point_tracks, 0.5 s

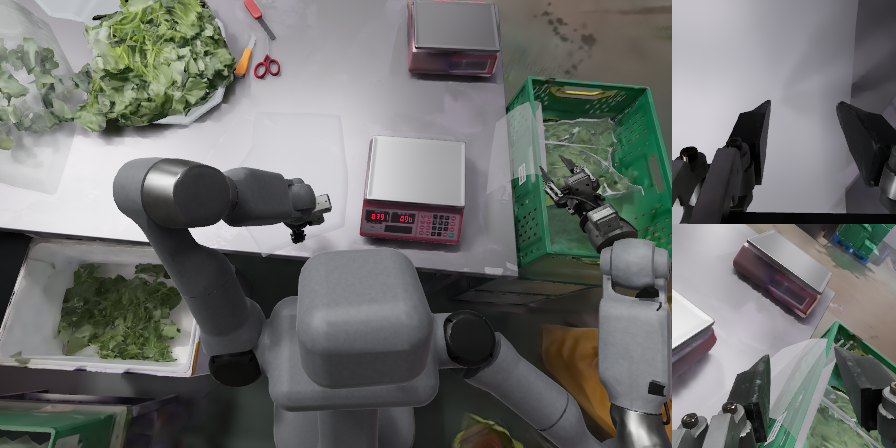R 513 -143 869, -12 -73 67, 76 -50 -42, 44. L -123 26 1105, -10 26 96, 28 93 -22, 43. Camera 1075, 1 -33 -94
0: (580.3, 198.5, 0.788)
1: (538.4, 171.5, 0.882)
2: (565.5, 156.0, 0.855)
10: (294.9, 222.3, 0.990)
11: (297.9, 242.6, 1.098)
12: (292.7, 223.0, 1.113)

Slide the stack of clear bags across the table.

0: (580.3, 198.5, 0.788)
1: (538.2, 171.6, 0.882)
2: (565.6, 156.0, 0.855)
10: (294.8, 223.7, 0.993)
11: (298.6, 246.8, 1.099)
12: (292.0, 222.1, 1.117)
